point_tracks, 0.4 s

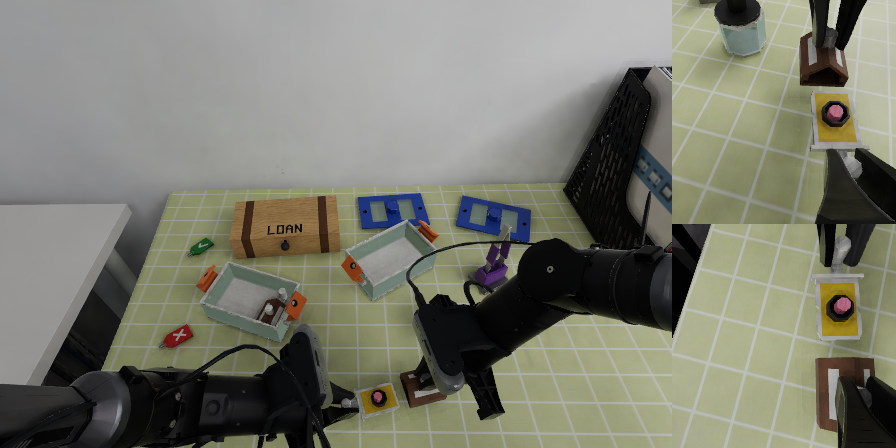R 116 196 484, -45 67 59, -22 -73 65, 11. L 12 230 480, 77 28 57, 24 71 -67, 11. Camera 567, -3 -67 -74
0: (491.5, 329.9, 0.413)
1: (431.3, 389.4, 0.474)
2: (422.1, 365.1, 0.494)
10: (261.8, 404.2, 0.412)
11: (348.5, 417.9, 0.470)
12: (342.2, 392.7, 0.491)

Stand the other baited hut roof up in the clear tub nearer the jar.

0: (491.8, 326.6, 0.413)
1: (430.0, 383.8, 0.476)
2: (423.7, 368.5, 0.489)
10: (268.2, 403.0, 0.414)
11: (351.6, 410.9, 0.478)
12: (347.2, 395.0, 0.491)
